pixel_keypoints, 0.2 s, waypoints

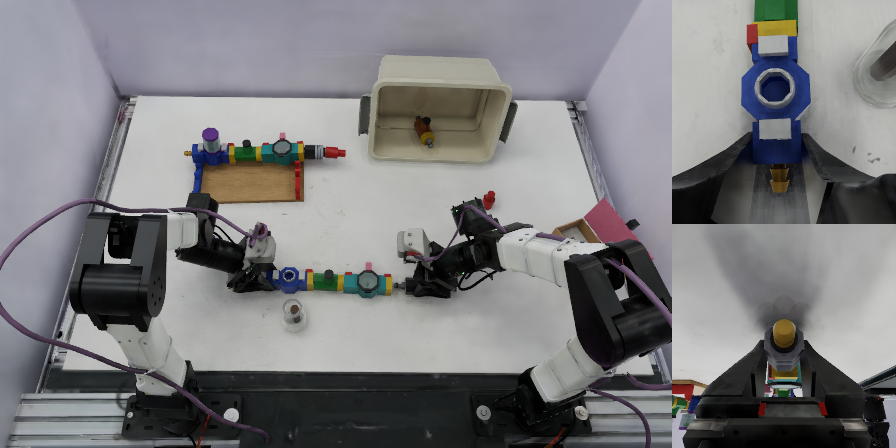R 162 120 1018, -71 34 61, -4 85 -52, 32. L -129 109 1024, 85 29 43, -2 85 -53, 30. Camera 954, 1 -52 -85

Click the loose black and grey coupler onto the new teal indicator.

R632564501579583493580597509 L379558500436588508436574492
